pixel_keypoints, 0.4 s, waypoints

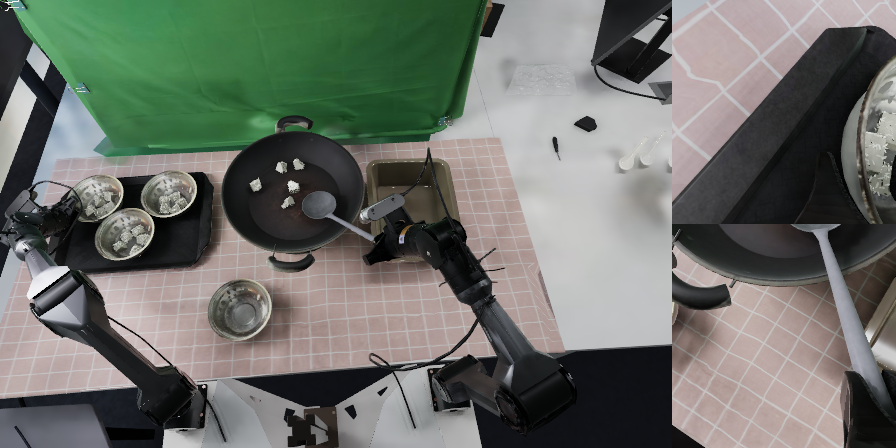R 90 39 850, -35 7 94, 82 -47 34, 15. L -716 -24 1101, -14 -16 98, 67 -74 -2, 36. Camera 1026, -1 -46 -89

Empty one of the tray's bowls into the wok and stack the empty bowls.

R572525500539531503546524497 L221497532248478529238494529
